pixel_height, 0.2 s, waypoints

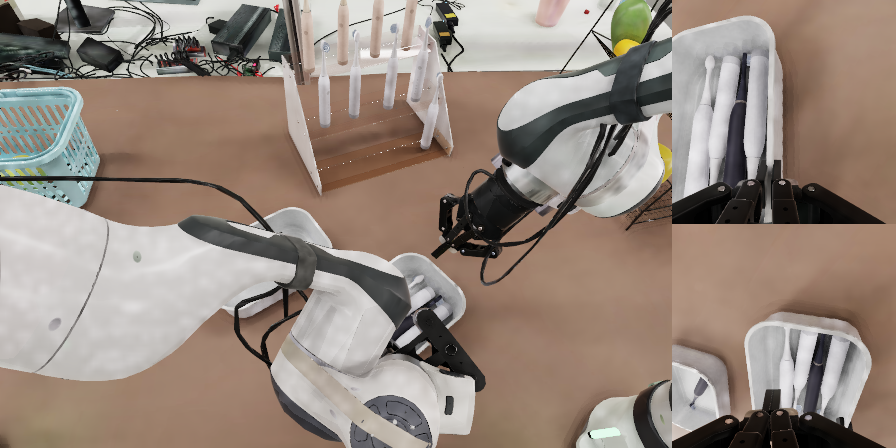R 176 611 395, -50 86 -9, 63 29 -72, 0. L 112 707 236, 19 86 47, 59 28 -76, 8. Camera 769, 0 80 59, 100 0 0

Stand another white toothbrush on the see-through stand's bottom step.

R440254160497503501501 L404364062500500500492
